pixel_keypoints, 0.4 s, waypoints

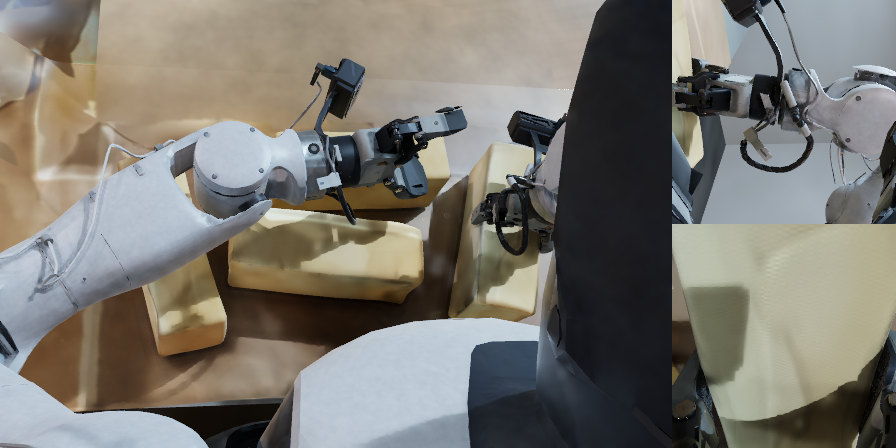R 232 3 909, -16 23 96, 96 25 10, 87. L 124 -87 759, 95 -16 27, 19 -39 -90, 114. Camera 847, 20 -39 -90

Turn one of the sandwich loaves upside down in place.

R715462483650489487696506483 L509407500629341503591425497
